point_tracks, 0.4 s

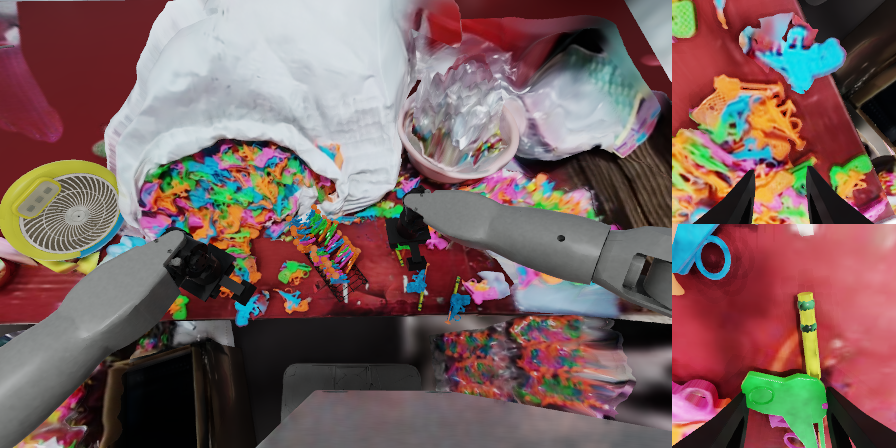R 179 49 901, 1 41 91, -99 12 -4, 47. L -258 130 744, -1 40 92, -48 81 -35, 31. Base. Head 0 66. Camera 863, 0 -40 -91
0: (410.4, 223.8, 0.792)
1: (414.0, 240.6, 0.903)
2: (389.6, 243.6, 0.900)
10: (201.5, 266.7, 0.634)
11: (214.2, 291.7, 0.735)
12: (227.8, 272.0, 0.753)
base: (0.000, 0.000, 0.000)
head: (0.000, 1.149)

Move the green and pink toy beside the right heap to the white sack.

0: (409.9, 223.1, 0.791)
1: (406.5, 240.8, 0.901)
2: (395.9, 242.1, 0.900)
10: (201.4, 266.7, 0.634)
11: (214.1, 291.8, 0.735)
12: (227.9, 271.8, 0.754)
head: (0.000, 1.148)
